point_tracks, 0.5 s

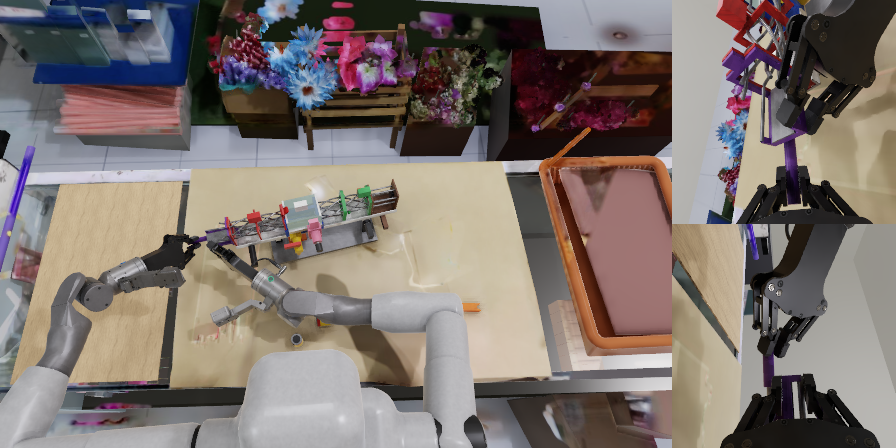R -298 56 1082, -82 -53 22, 1 -39 -92, 20. L -347 45 1107, 66 -40 63, 17 91 39, 12. Camera 1125, -1 -40 -92
0: (251.4, 274.9, 1.056)
1: (214.8, 250.0, 1.101)
2: (210.7, 244.4, 1.064)
10: (150.6, 264.0, 1.031)
11: (197.5, 247.7, 1.113)
12: (193.7, 236.3, 1.101)

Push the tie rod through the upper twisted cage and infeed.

0: (251.4, 274.8, 1.056)
1: (213.8, 248.6, 1.091)
2: (211.7, 245.8, 1.073)
10: (153.8, 263.6, 1.032)
11: (199.7, 245.3, 1.112)
12: (197.3, 238.1, 1.105)
